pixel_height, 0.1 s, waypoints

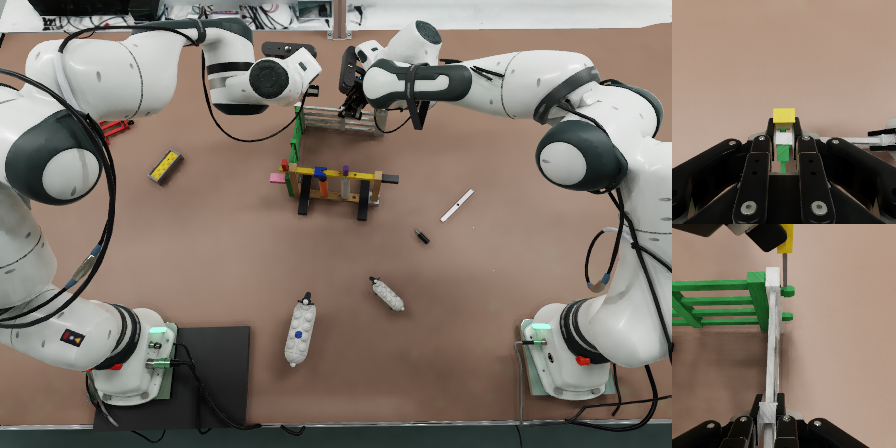R 18 955 687, -51 86 5, 10 0 100, 15. L -105 884 700, 6 82 57, 99 0 -10, 18. Camera 1055, 0 94 34, 100 0 0

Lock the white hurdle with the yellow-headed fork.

R343112100500500500485 L297094169501500500482
